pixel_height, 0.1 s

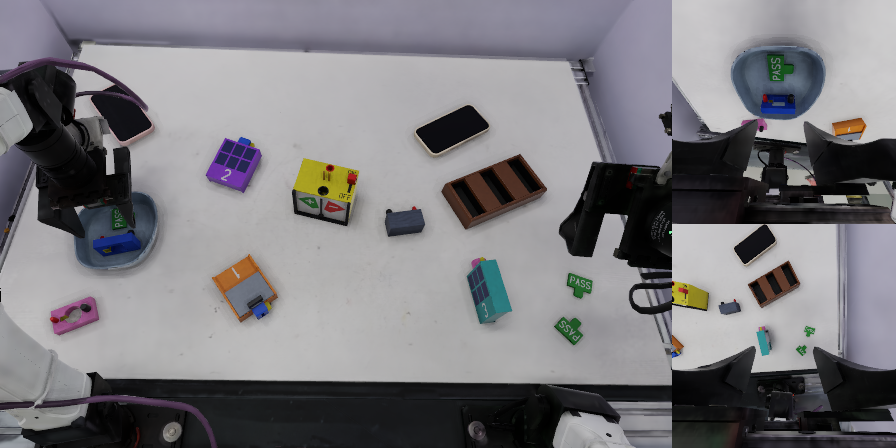R 341 448 219, 5 72 69, 100 -1 -7, 95. L -346 616 299, -1 100 0, 97 1 24, 76. Camera 698, 3 90 44, 100 -3 0

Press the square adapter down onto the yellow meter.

R609228249500500500501 L105226078499502498501
